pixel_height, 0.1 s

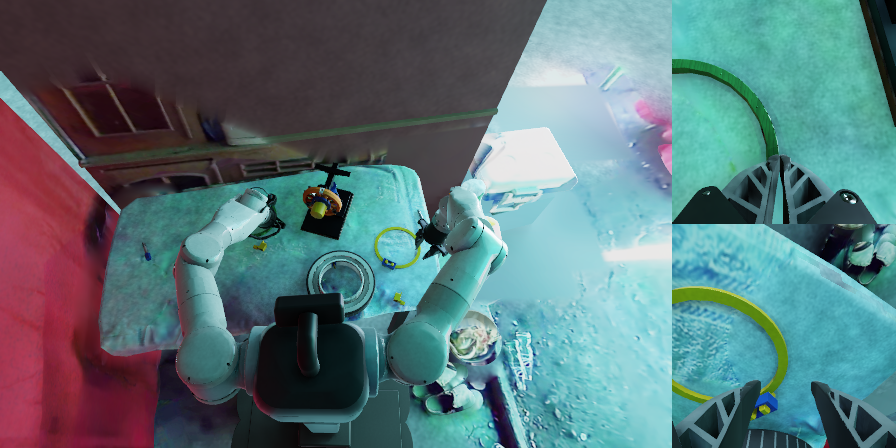R 291 1243 610, -30 94 -16, 48 0 -88, 42. L -231 1297 751, 15 94 31, 89 0 -45, 0. Camera 1320, 0 86 50, 100 0 0

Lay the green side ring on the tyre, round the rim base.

R419252077500500500499 L272224025500500499513
